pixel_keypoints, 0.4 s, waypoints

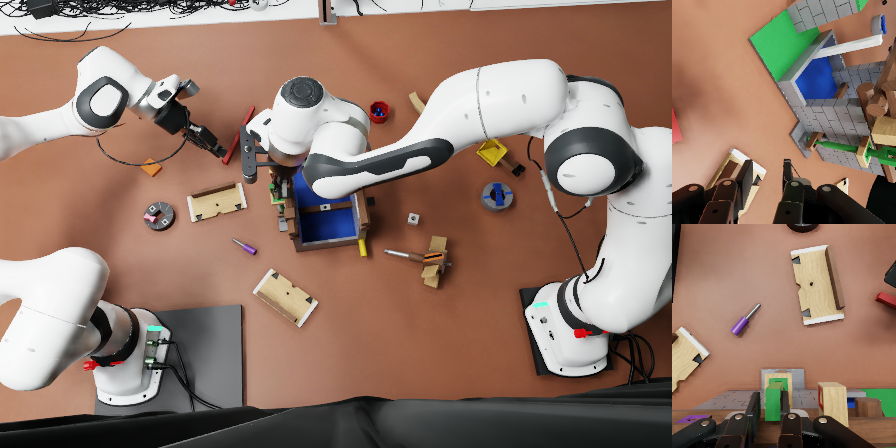R -137 -84 1071, -24 40 89, -13 -92 37, 21. L -301 -185 1184, 67 53 52, 55 11 -83, 29. Camera 1171, -1 -35 -94

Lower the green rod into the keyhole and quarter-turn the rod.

R460380436451434445450414442 L356323498395365532381361523
